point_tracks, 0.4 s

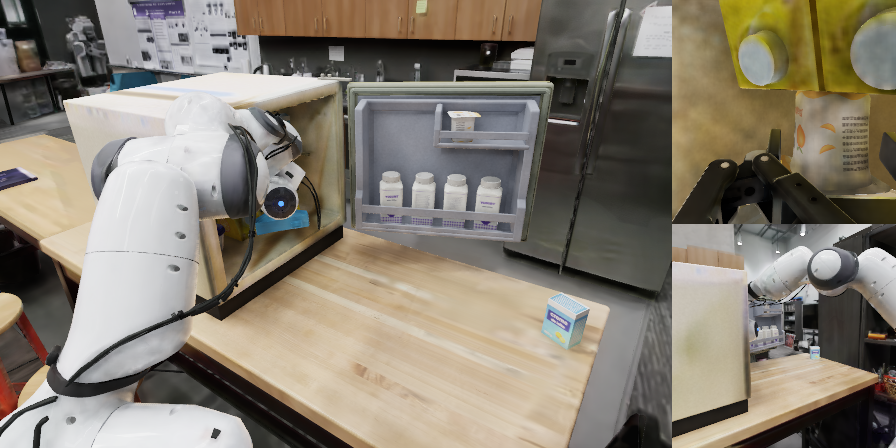R -187 -111 1232, -21 -20 96, -97 15 -19, 72. Camera 622, -4 -90 -44
0: (272.9, 190.0, 1.117)
1: (285.9, 182.4, 1.240)
2: (253.1, 186.6, 1.223)

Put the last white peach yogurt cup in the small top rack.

0: (273.3, 190.0, 1.123)
1: (286.0, 182.7, 1.246)
2: (253.4, 186.6, 1.229)
